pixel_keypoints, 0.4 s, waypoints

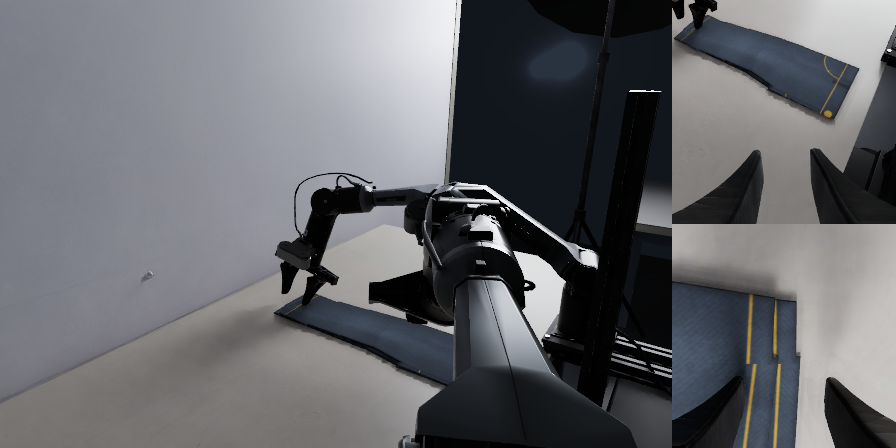R -90 158 1121, -33 93 17, -80 -37 46, 52. L 123 104 603, 8 39 92, 99 4 -10, 29. Camera 513, 0 -95 -30

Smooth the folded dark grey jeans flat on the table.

R477531500474616498446593501 L614587500624630500579627500
